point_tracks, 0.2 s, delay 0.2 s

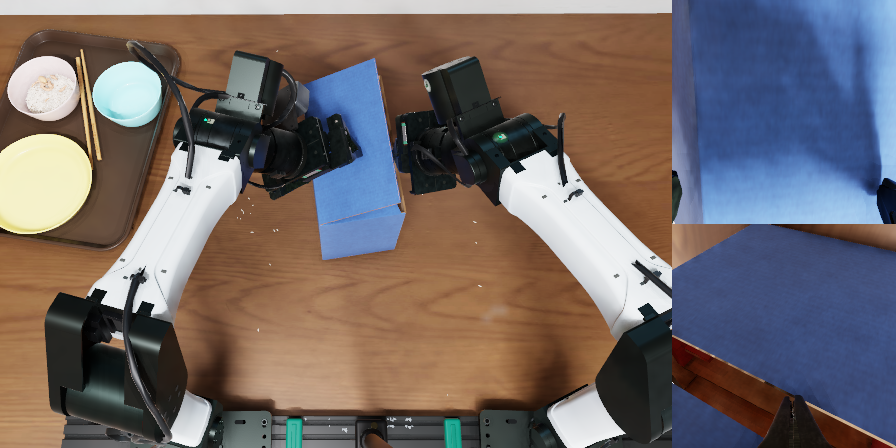R 85 -98 799, -43 -8 90, 13 98 14, 0. L -8 -84 791, 59 4 81, 77 -32 -55, 90. Camera 908, -1 -33 -94
0: (447.8, 150.5, 0.691)
1: (395.5, 146.9, 0.798)
2: (397.1, 161.2, 0.800)
10: (271.8, 151.5, 0.694)
11: (361.9, 148.1, 0.760)
12: (301.1, 178.0, 0.821)

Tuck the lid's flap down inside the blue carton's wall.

0: (447.9, 152.7, 0.681)
1: (386.9, 150.5, 0.782)
2: (388.8, 164.9, 0.784)
10: (294.0, 157.6, 0.712)
11: (372.3, 164.5, 0.794)
12: (306.1, 189.0, 0.840)
